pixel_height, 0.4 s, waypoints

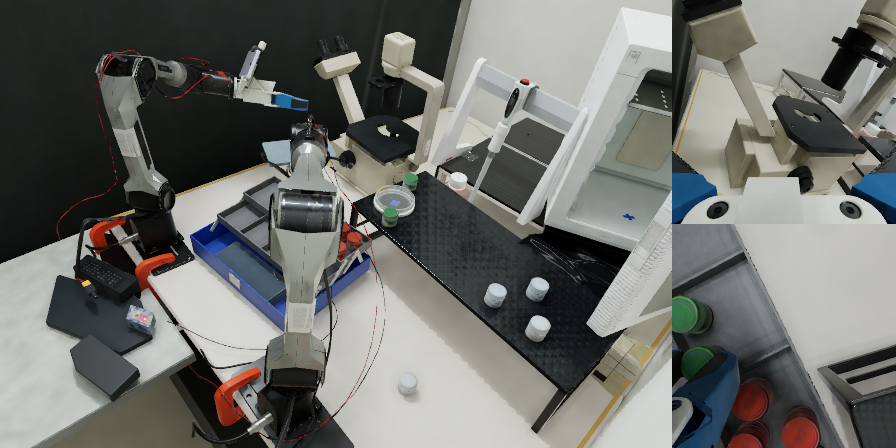R -36 737 829, -10 92 37, 95 -3 31, 29. L -41 631 1173, 97 16 18, 23 -42 -88, 59. Camera 849, 4 67 74, 100 -7 0

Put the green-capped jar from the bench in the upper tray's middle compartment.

R299216114502500500471 L305103218500500500502
